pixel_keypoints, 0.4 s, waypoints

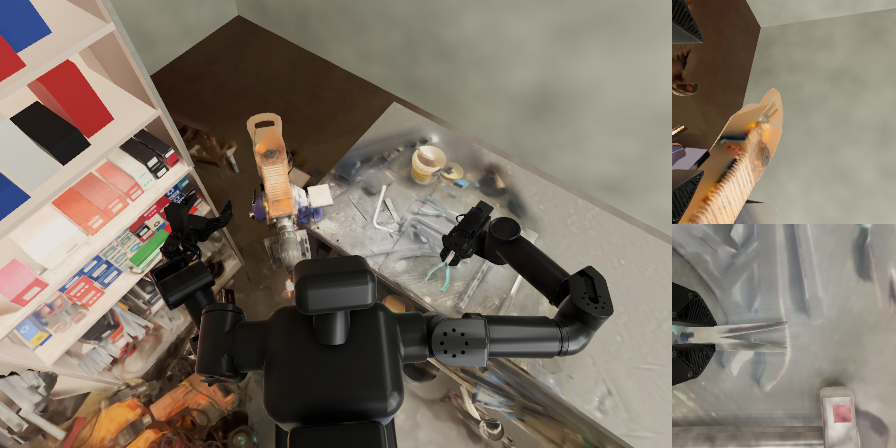R 372 119 1249, 0 50 86, 76 56 -33, 15. L -367 -85 1150, 22 -70 68, 97 21 -10, 103. Camera 1185, 0 -48 -88

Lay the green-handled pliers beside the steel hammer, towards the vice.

R621533510604551512618565507
